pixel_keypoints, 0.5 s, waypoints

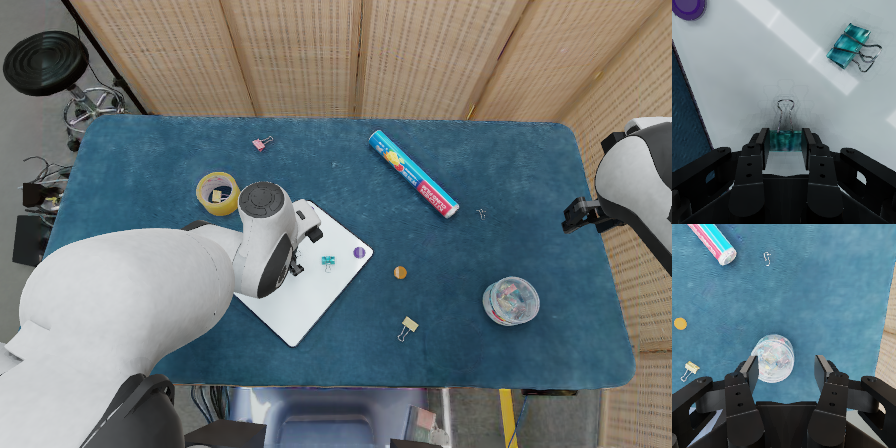R 429 2 615, -1 37 93, 100 -2 1, 50. L -116 84 855, -1 37 93, 59 75 -29, 29. Camera 861, 1 -37 -93

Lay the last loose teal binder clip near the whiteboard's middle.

R805454499727502500771501499 L443527498453557503449547493
